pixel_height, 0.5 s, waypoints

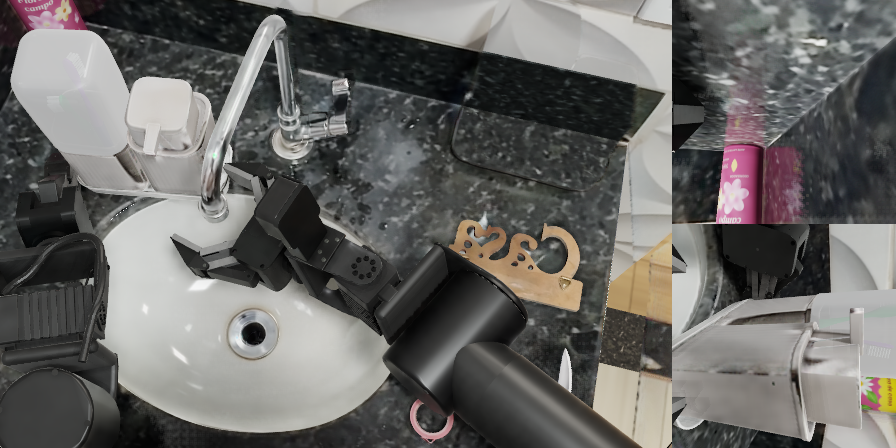R -140 727 302, -83 24 51, 53 0 85, 86. L -293 733 351, -18 39 90, -1 -92 39, 0. Camera 750, 0 93 36, 100 0 0

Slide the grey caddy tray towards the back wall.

R202201020497498497514 L060167017500501500500
